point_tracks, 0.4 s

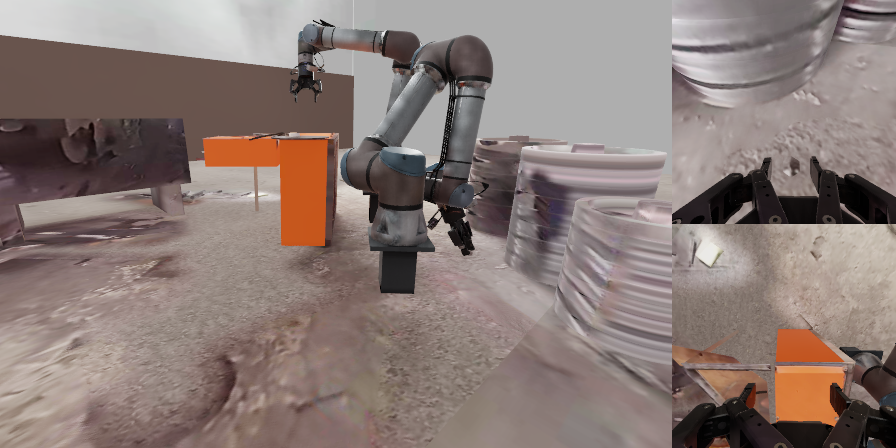R -144 -583 1581, -1 100 4, 100 1 -5, 88. L 461 92 1153, 38 93 -2, -63 24 -74, 50. Camera 453, 0 -95 -30
0: (305.9, 76.8, 1.576)
1: (294.7, 102.4, 1.584)
2: (317.0, 102.2, 1.579)
10: (454.8, 218.5, 1.156)
11: (464.6, 253.4, 1.127)
12: (471.3, 247.4, 1.179)

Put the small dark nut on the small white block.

0: (305.9, 76.7, 1.576)
1: (294.7, 102.3, 1.584)
2: (317.0, 102.1, 1.578)
10: (454.6, 218.7, 1.156)
11: (466.9, 251.5, 1.145)
12: (469.0, 249.6, 1.161)
